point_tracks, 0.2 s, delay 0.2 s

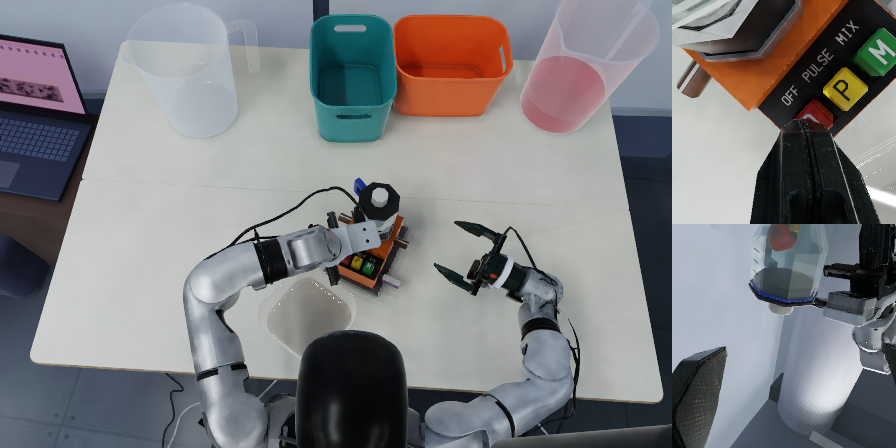R 199 38 893, -89 -46 9, -46 86 -21, 80. L 15 50 955, 28 11 95, 26 95 -18, 0. Camera 990, 1 -41 -91
0: (513.8, 277.9, 0.882)
1: (462.4, 221.0, 0.903)
2: (438.3, 271.1, 0.883)
10: (324.5, 246.8, 0.841)
11: (345.4, 256.2, 0.953)
12: (342.7, 245.9, 0.957)

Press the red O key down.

0: (513.8, 277.8, 0.882)
1: (462.6, 220.7, 0.903)
2: (438.2, 271.4, 0.882)
10: (332.3, 250.2, 0.832)
11: (353.1, 259.5, 0.944)
12: (350.2, 249.1, 0.948)
